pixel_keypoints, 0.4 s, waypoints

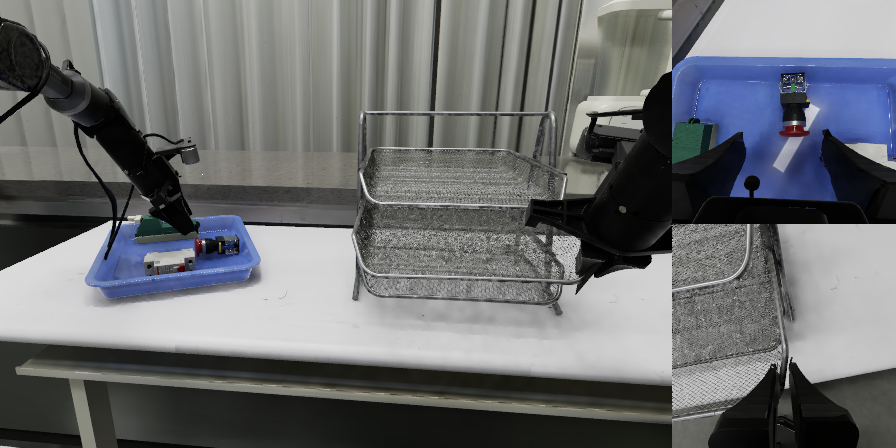R 265 42 452, 9 55 83, 95 19 -23, 9. L -264 -7 757, 44 76 49, 35 36 -87, 66. Camera 283, 0 -96 -29

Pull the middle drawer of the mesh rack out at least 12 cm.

R855494309769602351794609354 L305386483354483487352460483
